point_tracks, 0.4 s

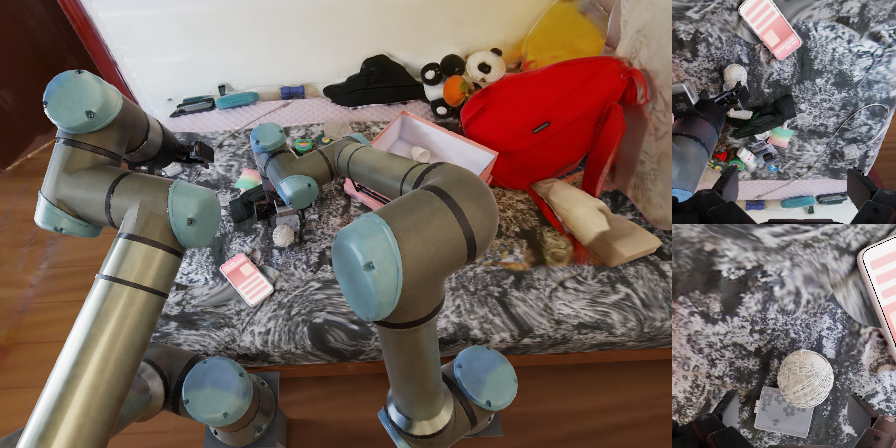R -138 -9 1083, 1 57 82, -95 26 -16, 88. L -300 -118 769, 1 9 100, -100 5 0, 88. Camera 980, -3 -57 -82
0: (280.7, 193.3, 0.984)
1: (305.1, 215.7, 1.092)
2: (267.4, 225.6, 1.075)
10: (155.2, 147.1, 0.649)
11: (156.6, 165.7, 0.769)
12: (211.0, 162.8, 0.768)

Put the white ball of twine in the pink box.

0: (275.8, 198.3, 0.988)
1: (301.0, 219.8, 1.095)
2: (263.5, 230.2, 1.078)
